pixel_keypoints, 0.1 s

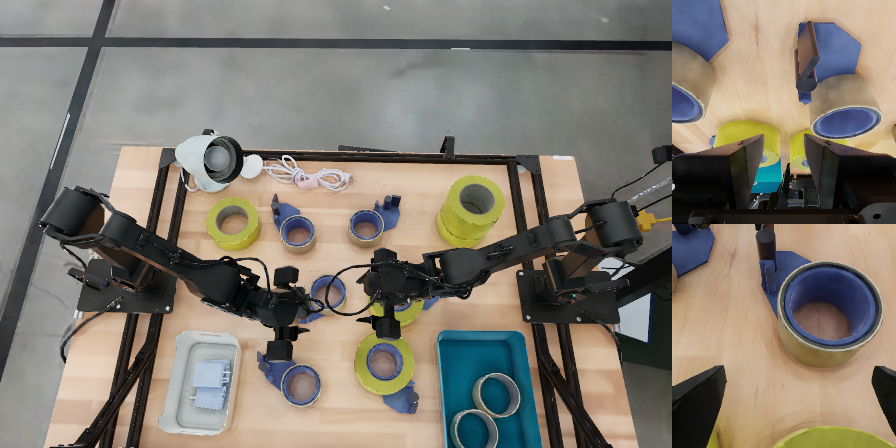R 56 163 973, -68 30 67, 1 -91 42, 79. L -65 201 949, 57 36 74, 4 -91 41, 36. Camera 1040, 0 -42 -91

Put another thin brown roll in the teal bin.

R564585511521640508521568510 L424618508464616509462658507
